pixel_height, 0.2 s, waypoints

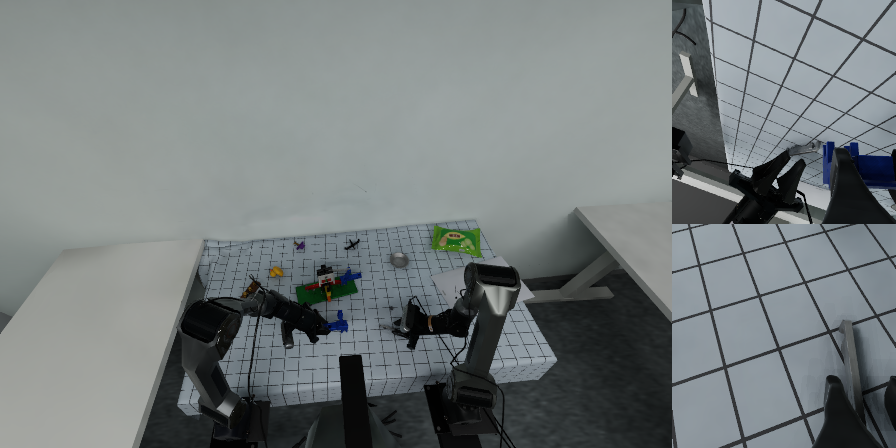R 185 948 349, -67 71 21, 32 2 95, 27. L -63 886 327, 64 76 -2, -29 27 92, 24. Camera 984, -2 75 66, 100 3 0

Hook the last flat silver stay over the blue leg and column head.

R394328030502498501501 L325328098500500500476
